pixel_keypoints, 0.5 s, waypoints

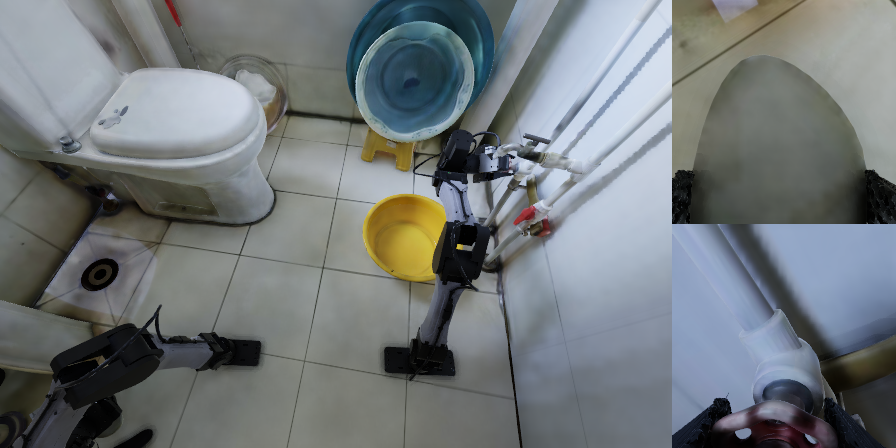R 497 -166 866, 100 5 -2, -5 100 2, 47. L -599 464 754, -38 2 93, 74 -59 31, 81. Camera 972, 1 -52 -86

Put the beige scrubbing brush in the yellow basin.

R629411502674399487669427518 L235824456274757461237800461
